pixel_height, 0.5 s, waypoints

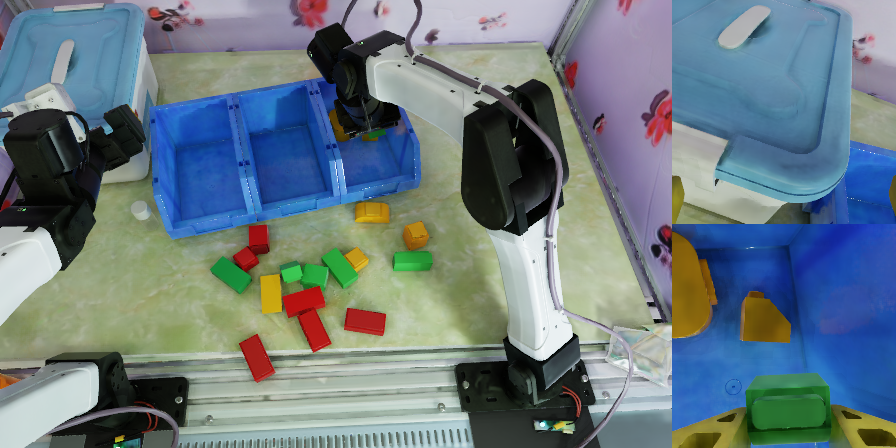R 70 614 565, 22 87 45, 95 -30 11, 31. L -371 509 457, -26 33 91, 91 -22 35, 93. Camera 707, 0 87 50, 100 0 0

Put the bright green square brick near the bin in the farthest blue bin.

R371135050502501504469
